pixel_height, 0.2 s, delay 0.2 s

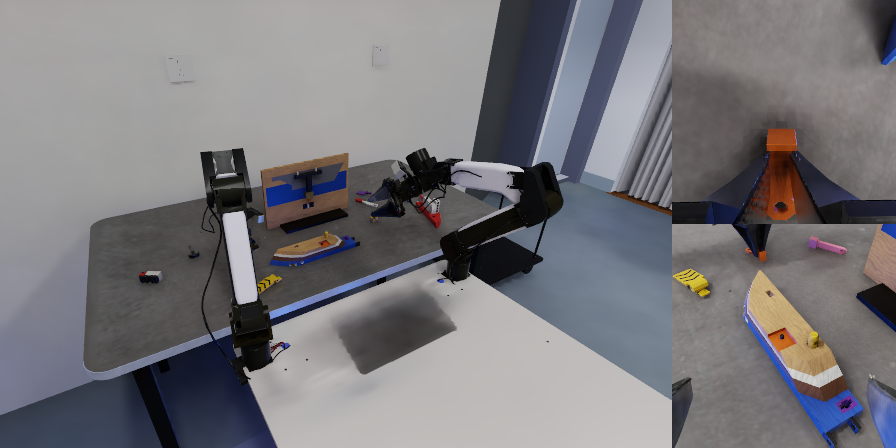R 108 494 970, -87 49 0, 0 0 100, 87. L -276 644 926, 10 99 9, 70 -1 -71, 10. Camera 666, 0 49 87, 100 0 0

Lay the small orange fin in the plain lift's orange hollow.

R373207171500500500501 L253250072501526503490
